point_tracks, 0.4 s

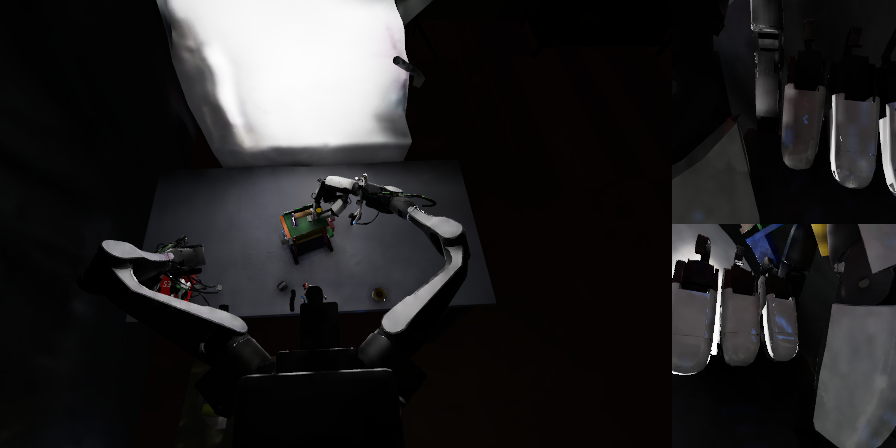R -54 -41 1212, -78 60 -17, 62 70 -36, 15, tips 40 94 69, 41 53 75, 24 76 9, 40 74 -4, 55 72 -17. L -532 205 1162, 0 32 95, -100 -7 3, 30, tips 32 -98 73, 32 -43 75, 19 -71 12, 33 -72 -1, 47 -71 -13. Camera 1194, 1 -48 -88
0: (348.1, 189.9, 1.233)
1: (316.3, 207.9, 1.219)
2: (322.7, 215.2, 1.206)
3: (0.040, 0.094, 0.069)
4: (0.041, 0.053, 0.075)
5: (0.024, 0.076, 0.009)
6: (0.040, 0.074, -0.004)
7: (0.055, 0.072, -0.017)
10: (146.7, 283.4, 1.048)
11: (157.5, 289.3, 1.162)
12: (173.2, 290.5, 1.161)
13: (0.032, -0.098, 0.073)
14: (0.032, -0.043, 0.075)
15: (0.019, -0.071, 0.012)
16: (0.033, -0.072, -0.001)
17: (0.047, -0.071, -0.013)

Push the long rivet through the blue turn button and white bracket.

0: (348.9, 189.6, 1.233)
1: (316.0, 206.4, 1.221)
2: (324.5, 216.2, 1.205)
3: (0.039, 0.096, 0.069)
4: (0.041, 0.052, 0.075)
7: (0.055, 0.073, -0.017)
10: (146.6, 283.4, 1.048)
11: (156.5, 289.2, 1.162)
12: (173.8, 290.5, 1.161)
